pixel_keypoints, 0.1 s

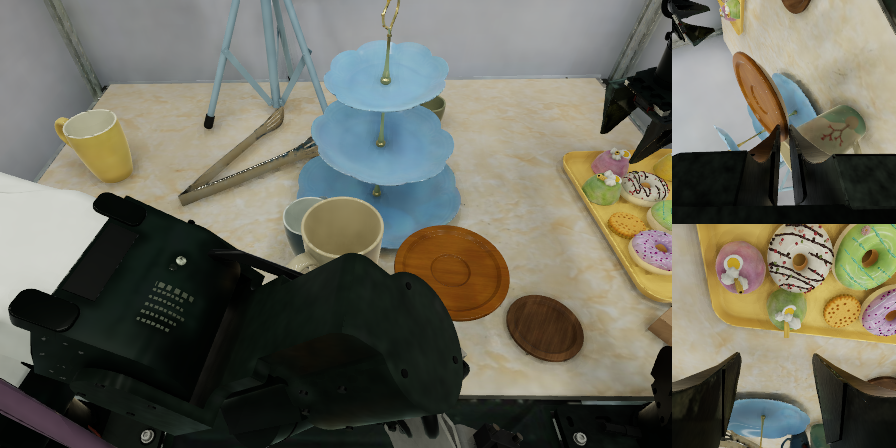R 426 -124 608, 18 64 75, 12 74 -66, 68. L 67 68 370, 68 4 73, -47 79 40, 8. Camera 477, -2 -68 -74

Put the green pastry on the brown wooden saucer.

R825259488777352486811402486 L479640500568625496580602504
